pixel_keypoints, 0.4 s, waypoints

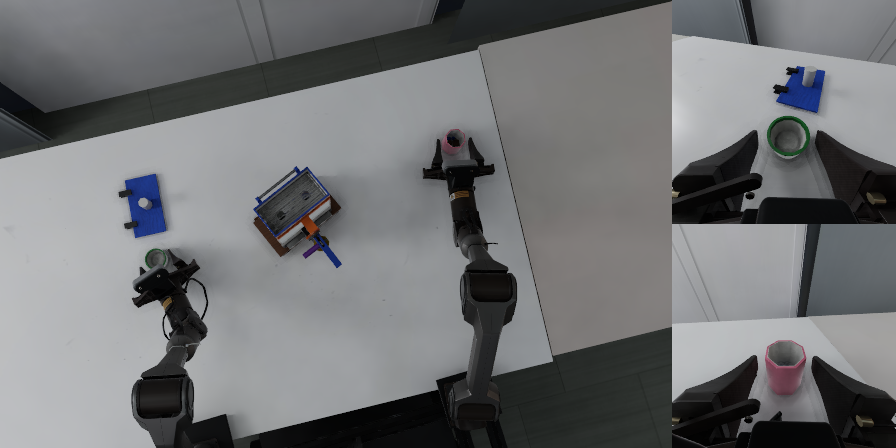R 283 -187 1500, -5 -92 39, 100 -6 -1, 71. L -418 90 1476, -47 -64 61, 84 -54 9, 74. Camera 1499, 0 -15 -99

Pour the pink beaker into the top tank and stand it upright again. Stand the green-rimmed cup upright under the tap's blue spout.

R623442504596378505637374505 L338609502341538502304572502
